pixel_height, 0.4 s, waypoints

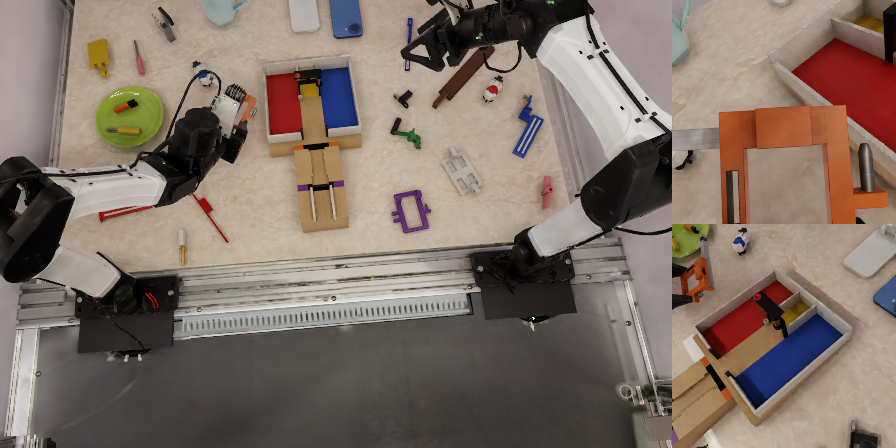R 136 655 516, -72 63 28, 52 23 82, 66. L -220 833 468, 21 53 82, 87 29 -41, 54. Camera 912, 0 96 28, 100 0 0

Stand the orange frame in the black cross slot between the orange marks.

R404044263492492504499 L246102123517506490489
